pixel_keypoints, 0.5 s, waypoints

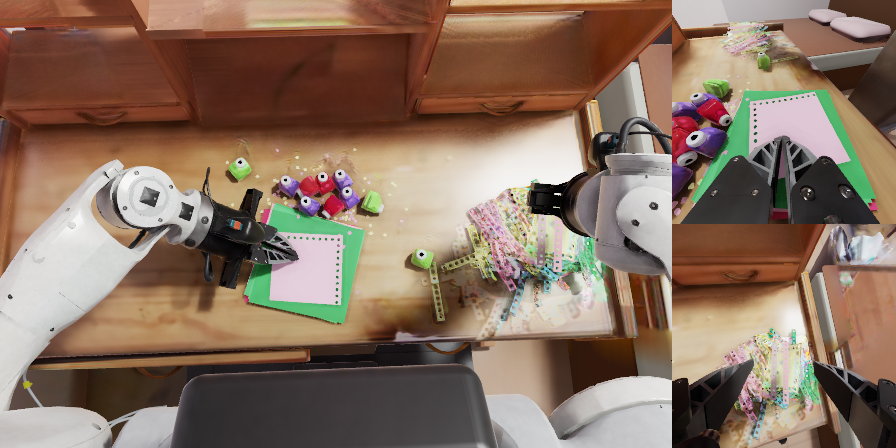R 323 -25 729, 17 -8 98, 98 10 -16, 74. L -74 48 827, 73 33 59, -25 94 -22, 0. Camera 832, 0 -23 -97

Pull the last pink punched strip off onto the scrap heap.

R765475489699462491775473490 L382506476448553479452535479
